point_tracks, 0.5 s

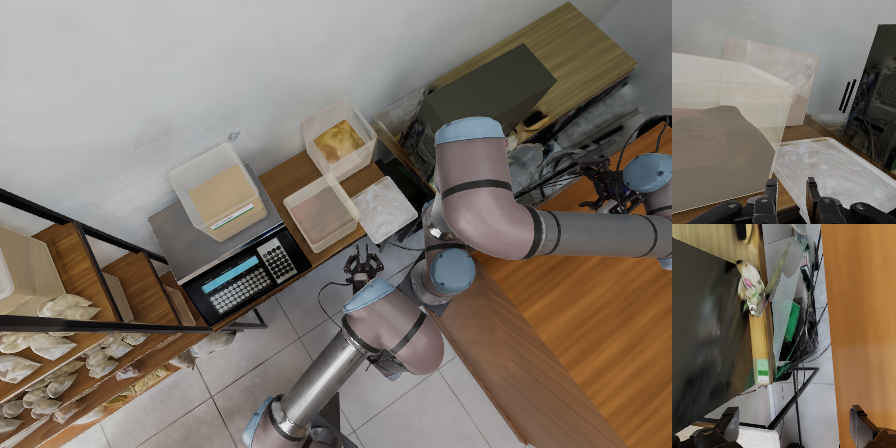R 655 -96 960, -27 -3 96, 41 90 14, 88. L 93 85 1216, 1 -82 58, 98 -9 -15, 26. Camera 1268, 0 -29 -96
0: (621.1, 185.5, 0.844)
1: (568.8, 170.8, 0.952)
2: (581.3, 206.7, 0.967)
10: (364.0, 279.9, 1.147)
11: (369.4, 248.0, 1.213)
12: (356.2, 249.1, 1.220)

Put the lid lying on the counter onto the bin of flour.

0: (621.2, 185.5, 0.844)
1: (568.9, 170.8, 0.952)
2: (581.3, 206.7, 0.967)
10: (365.2, 284.5, 1.179)
11: (373.0, 251.2, 1.226)
12: (362.2, 253.8, 1.253)
